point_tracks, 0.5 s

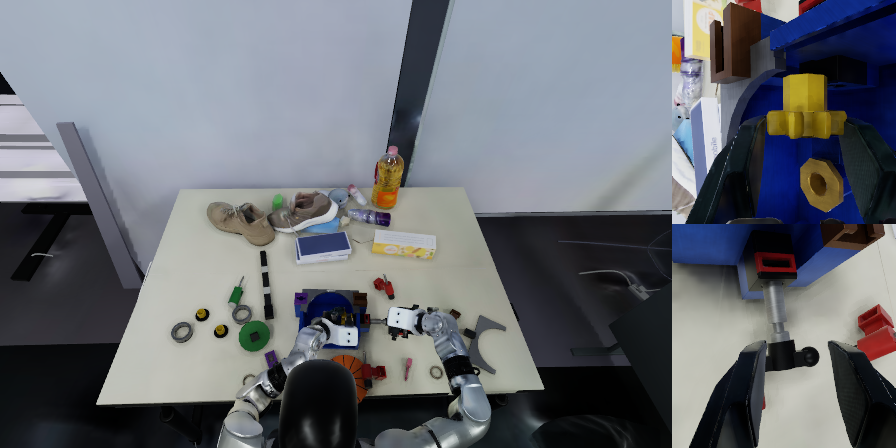R 158 266 965, -57 16 81, 17 -94 30, 34. L 19 266 980, 50 -12 86, -4 99 16, 40. Camera 987, 3 -66 -75
0: (425.9, 322.1, 0.868)
1: (391.4, 328.8, 0.957)
2: (393.7, 309.1, 0.973)
10: (319.8, 334.2, 0.877)
11: (342.2, 327.4, 0.984)
12: (343.1, 307.6, 0.975)

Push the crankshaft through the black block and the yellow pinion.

0: (437.1, 326.0, 0.879)
1: (397.6, 323.4, 0.963)
2: (402.4, 312.7, 0.978)
10: (319.3, 332.7, 0.876)
11: (341.7, 318.9, 0.981)
12: (342.0, 312.3, 0.977)
